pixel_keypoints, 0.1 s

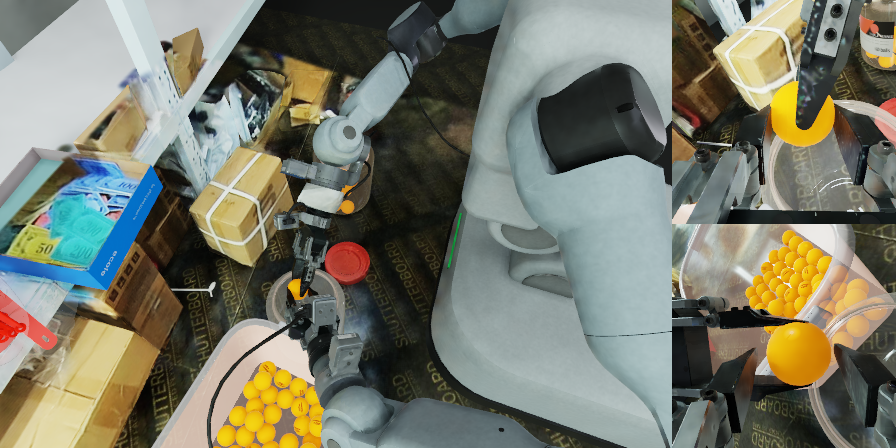R -74 125 803, -26 96 8, -37 -17 91, 52. L -74 130 801, -35 -51 79, 92 -4 38, 37. Camera 1023, 0 -57 -82

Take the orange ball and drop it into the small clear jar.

R478509501467603508459589494 L482664500475596499450601501
